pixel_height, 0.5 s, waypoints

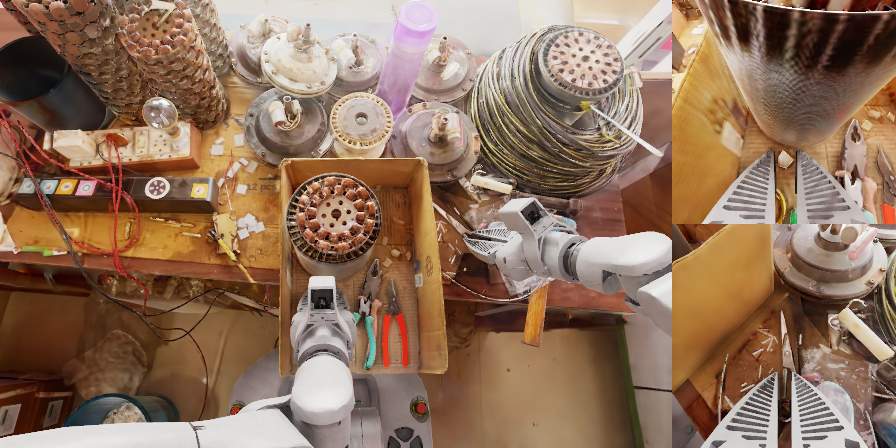R 285 766 208, -28 89 36, 79 0 62, 14. L -14 764 106, -2 85 53, 100 0 3, 26. Camera 792, 1 95 30, 100 -1 0

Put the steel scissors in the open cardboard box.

R473241018500500500501 L324291028500500500502
